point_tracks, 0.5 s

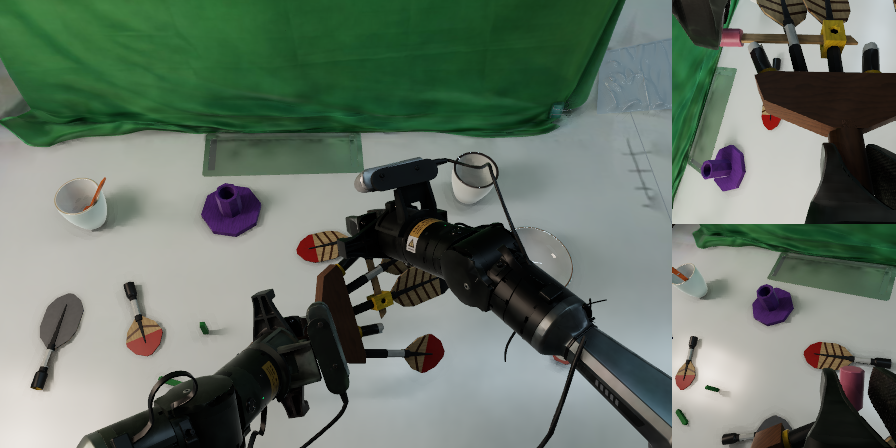R 36 -3 710, -47 -18 87, 87 -25 42, 26. L -38 134 682, 32 -16 93, 28 96 7, 22. Camera 824, 2 -51 -86
0: (420.4, 240.7, 0.606)
1: (348.7, 226.2, 0.700)
2: (379.2, 217.4, 0.720)
10: (261.0, 373.4, 0.570)
11: (309.7, 349.0, 0.683)
12: (300.1, 316.9, 0.680)

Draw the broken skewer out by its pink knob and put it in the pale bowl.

0: (413.7, 237.4, 0.622)
1: (345.0, 223.4, 0.716)
2: (374.3, 215.1, 0.735)
10: (260.9, 373.4, 0.570)
11: (307.2, 340.6, 0.683)
12: (302.6, 325.3, 0.681)
